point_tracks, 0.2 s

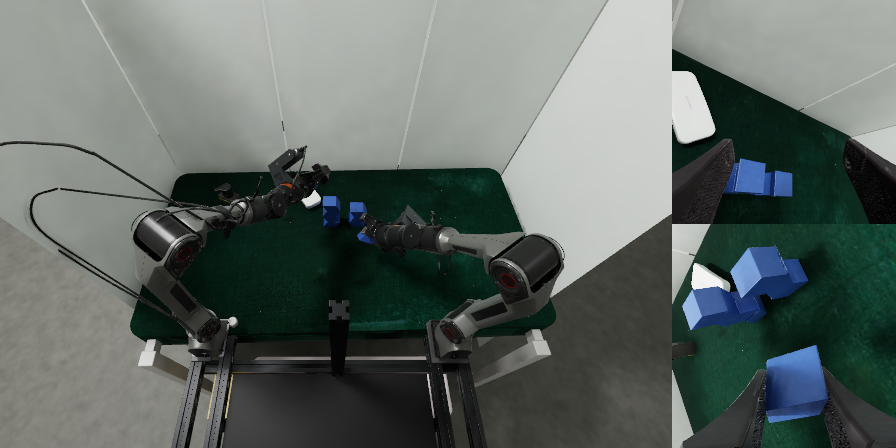R 100 31 956, -41 1 91, 70 64 31, 38. L -61 -132 941, 39 -41 82, 73 -39 -55, 85. Camera 941, 0 -56 -83
0: (394.6, 236.0, 0.846)
1: (364.1, 228.5, 0.947)
2: (377.5, 241.3, 0.964)
10: (293.2, 191.6, 0.842)
11: (327.8, 168.4, 0.912)
12: (301.9, 185.9, 0.970)

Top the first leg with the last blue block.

0: (384.9, 229.8, 0.852)
1: (359.8, 213.0, 0.949)
2: (371.8, 220.3, 0.969)
10: (289.0, 173.1, 0.836)
11: (325.9, 158.2, 0.915)
12: (299.4, 177.8, 0.967)
